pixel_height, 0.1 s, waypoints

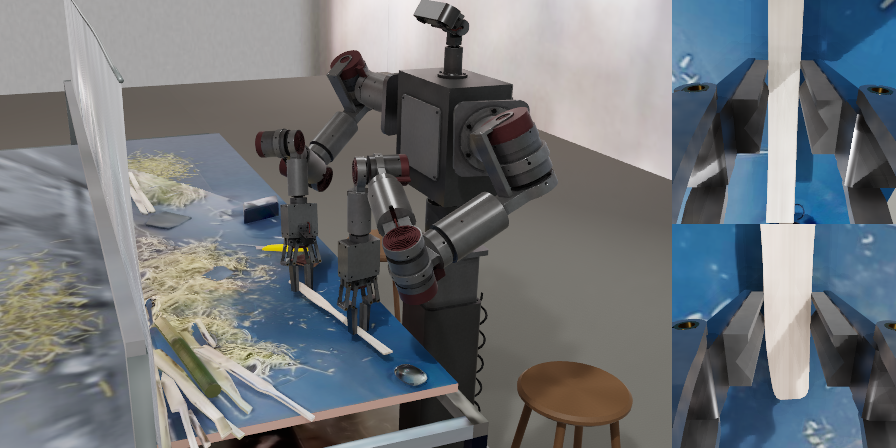R -84 808 1777, 4 96 -27, -86 -11 -50, 26. L 49 800 1548, 0 100 0, 86 0 51, 17. Camera 841, 0 34 94, 100 0 0

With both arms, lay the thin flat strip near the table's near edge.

R306284031500502500489 L360324040500501500483
